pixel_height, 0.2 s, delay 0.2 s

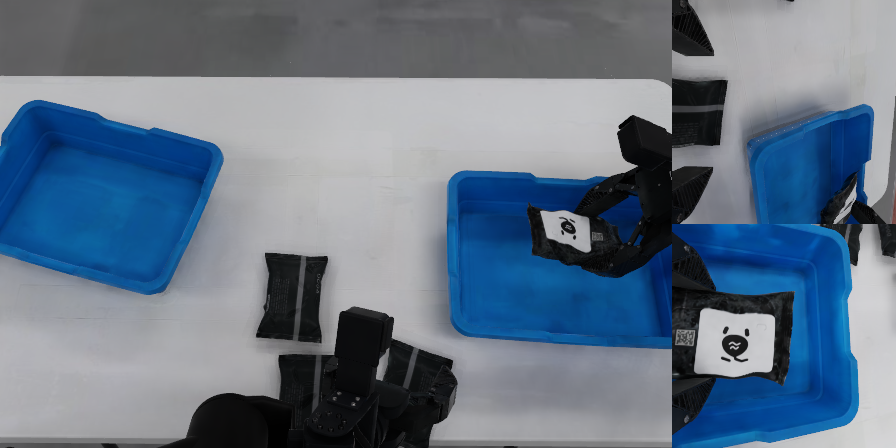R 326 763 373, -47 88 -5, 7 9 99, 75. L 83 767 215, 39 70 60, 92 -23 -32, 96. Camera 845, 0 89 46, 100 0 0

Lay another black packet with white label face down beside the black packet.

R558246107487505520460 L397346105510498480499
